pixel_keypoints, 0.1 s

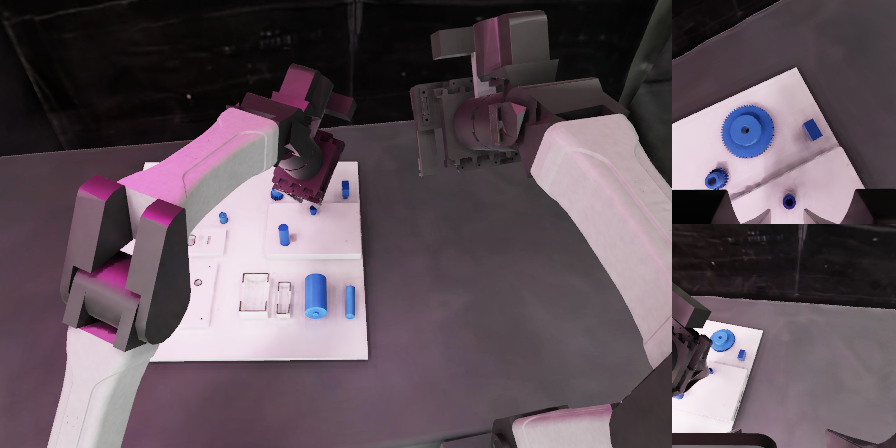R 146 -80 695, -17 -15 98, 98 -17 14, 73. L -43 -36 865, 21 16 96, 91 34 -25, 28. Camera 706, 1 -63 -77

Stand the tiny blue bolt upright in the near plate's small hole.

R656412500 L456450524492483520462467521
